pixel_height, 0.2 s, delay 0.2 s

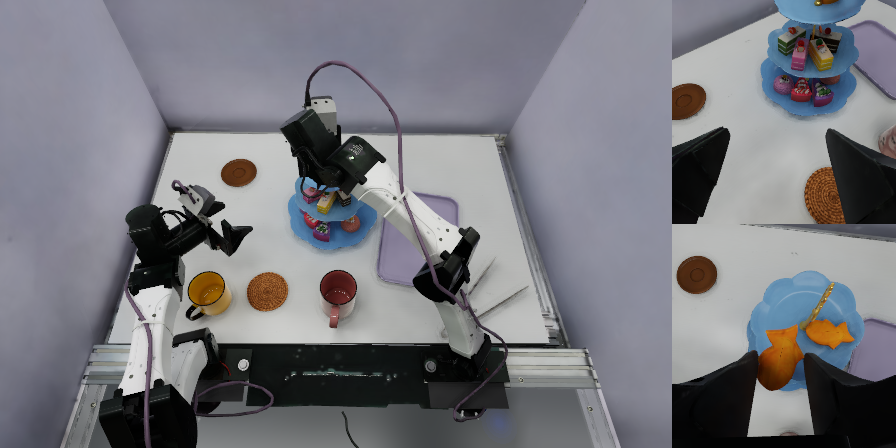R -28 635 550, -10 56 82, 99 0 13, 43. L -220 710 447, 65 16 75, 76 -1 -66, 92. Camera 933, 2 86 52, 100 -2 0

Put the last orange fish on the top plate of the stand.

R321167257498497501457 L234216223500500500501
